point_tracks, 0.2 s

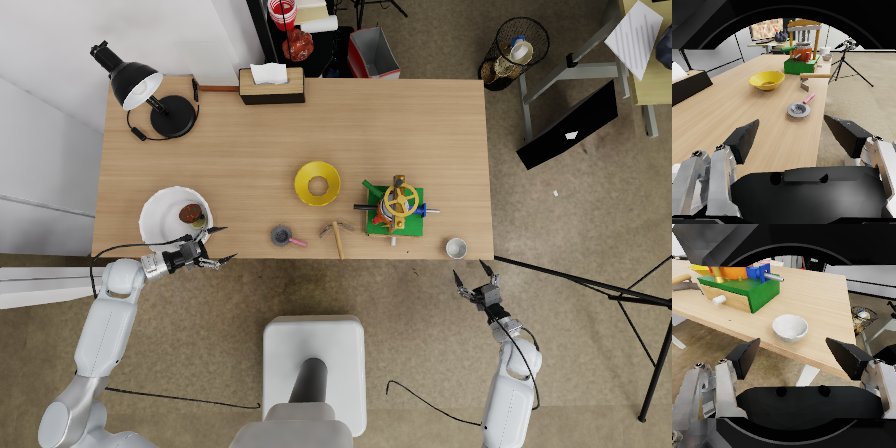R 425 135 1061, -31 -80 52, 93 -37 -1, 91. L -323 52 1010, 85 -31 41, 39 91 -12, 89. Camera 1127, 0 -13 -99
0: (487.3, 299.6, 0.999)
1: (450.9, 272.0, 1.062)
2: (482.9, 259.4, 1.060)
10: (191.0, 254.7, 0.960)
11: (237.7, 257.3, 1.003)
12: (225.1, 224.8, 1.016)

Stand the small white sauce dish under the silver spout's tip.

0: (491.0, 296.9, 0.990)
1: (452.4, 271.5, 1.056)
2: (483.5, 257.8, 1.062)
10: (191.0, 254.7, 0.960)
11: (237.7, 257.4, 1.003)
12: (225.1, 224.7, 1.016)
